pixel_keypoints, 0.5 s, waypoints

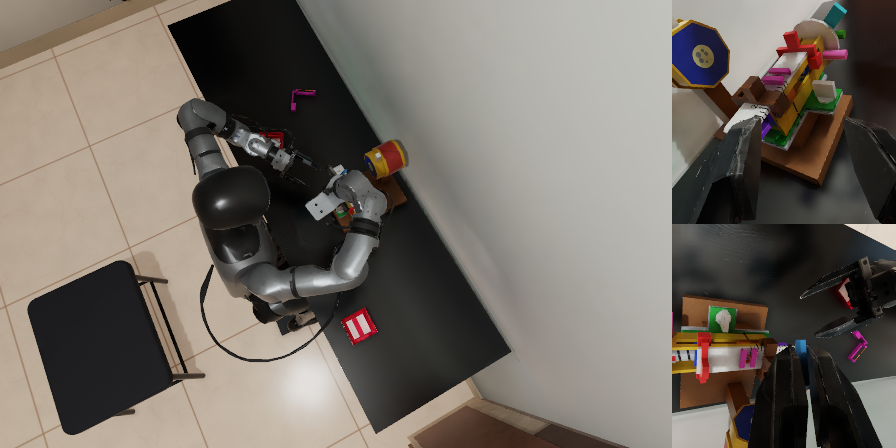R -22 -85 1069, -35 -3 93, -60 -76 -26, 6. L -68 -131 1191, 87 49 11, -50 86 11, 49. Camera 1257, 0 -28 -96

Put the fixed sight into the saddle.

R522435483496437476495426477 L438397500469448500483411500
